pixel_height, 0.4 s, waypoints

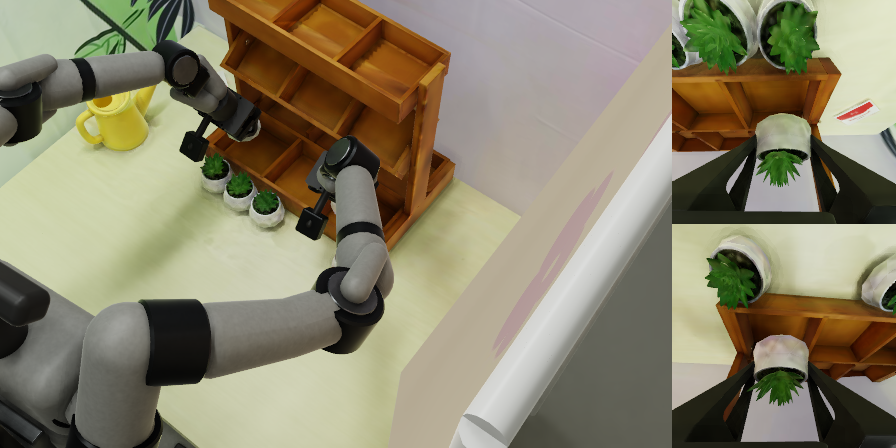R 26 1160 794, 20 94 28, -83 1 56, 58. L -176 1161 960, 24 91 33, -79 -2 61, 58. Camera 1275, 0 84 54, 100 0 0

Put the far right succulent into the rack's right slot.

R357204061500500501485 L255139057497502499486
